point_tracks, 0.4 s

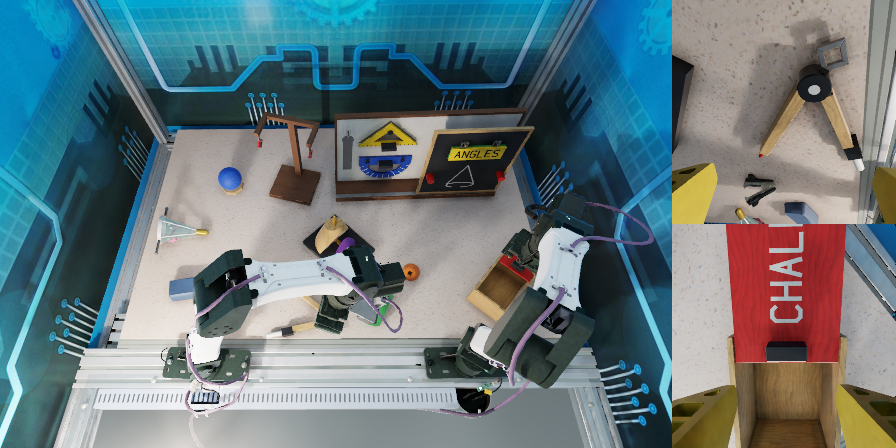R 449 90 901, 17 32 93, 74 58 -33, 54. L -14 184 883, -27 36 89, -25 87 -43, 86. Camera 961, -1 -50 -87
0: (541.0, 248.6, 0.789)
1: (510.1, 252.2, 0.913)
2: (538.5, 271.3, 0.889)
10: (345.0, 292.4, 0.776)
11: (324.0, 325.0, 0.860)
12: (335.8, 281.5, 0.905)

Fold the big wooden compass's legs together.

0: (540.9, 249.0, 0.786)
1: (509.9, 252.7, 0.911)
2: (538.6, 271.9, 0.885)
10: (342.8, 296.6, 0.790)
11: (320.4, 330.4, 0.868)
12: (331.2, 287.3, 0.919)
